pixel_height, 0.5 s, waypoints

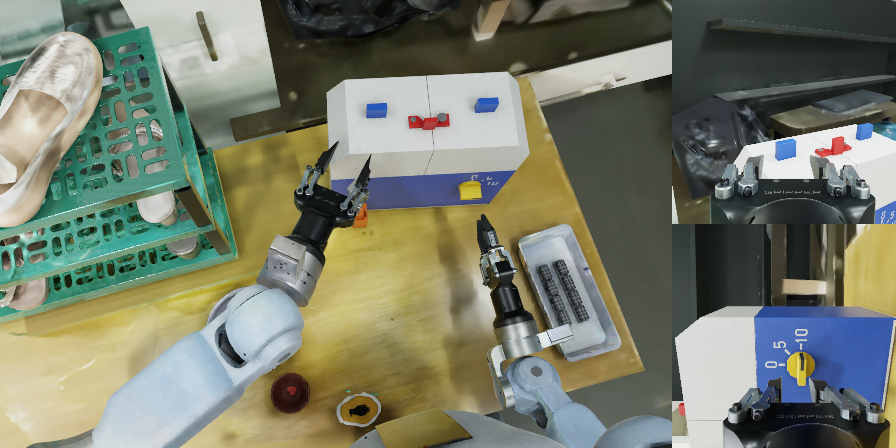R 268 1031 295, -22 0 97, 0 100 0, 30. L 24 812 341, 39 22 89, 92 -1 -40, 52. Camera 1178, 0 96 27, 100 0 0

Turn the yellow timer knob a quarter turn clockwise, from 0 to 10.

R485231149499499500501 L352153366500500500501
